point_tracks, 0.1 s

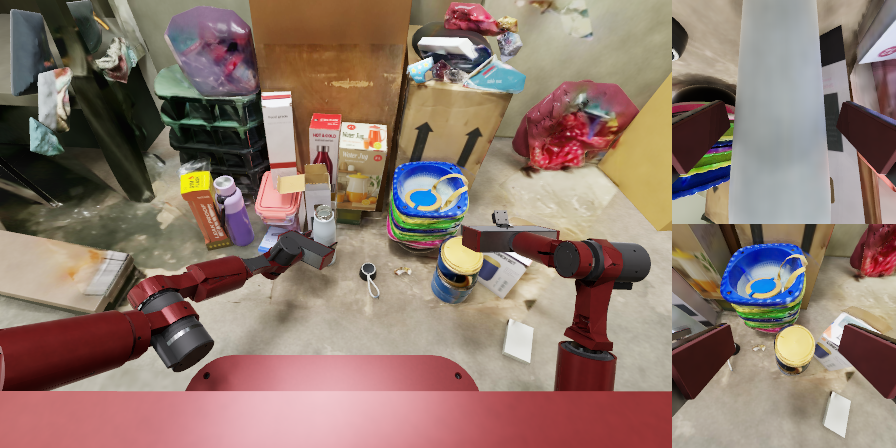R 353 15 766, -1 -14 99, 100 -1 1, 86. L -48 53 1057, 40 -21 89, -87 -39 31, 92. Base. Camera 971, 1 -65 -76
0: (511.0, 239.3, 0.647)
1: (461.4, 230.3, 0.766)
2: (505.7, 230.0, 0.766)
10: (303.5, 250.1, 0.950)
11: (307.2, 233.3, 1.074)
12: (336.1, 246.9, 1.040)
base: (0.000, 0.000, 0.000)

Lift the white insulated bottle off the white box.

0: (510.4, 239.9, 0.645)
1: (461.1, 230.8, 0.764)
2: (504.7, 230.5, 0.765)
10: (303.9, 250.2, 0.955)
11: (307.5, 233.5, 1.079)
12: (336.3, 247.0, 1.045)
base: (0.000, 0.000, -0.001)
